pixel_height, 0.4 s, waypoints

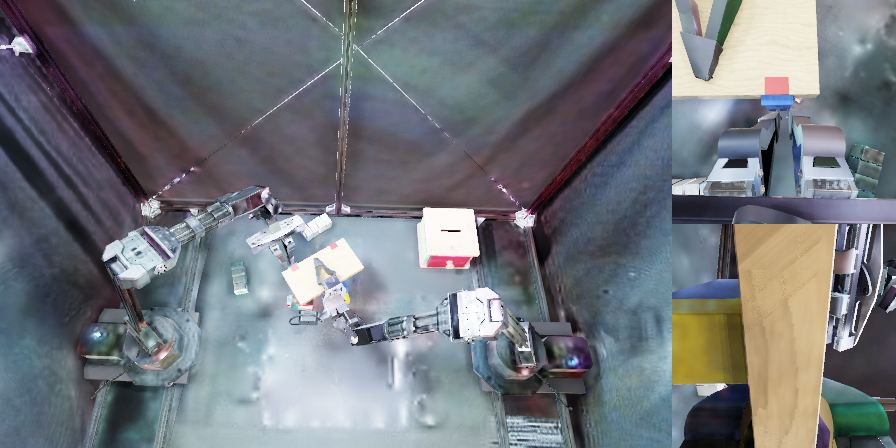R -27 1073 429, -50 1 86, -1 -100 0, 15. L -102 1082 431, 27 85 -46, -85 -1 -52, 4. Camera 1221, 2 89 45, 100 -2 0

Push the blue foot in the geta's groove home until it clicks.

R317263149500500500485 L292269141499501499499
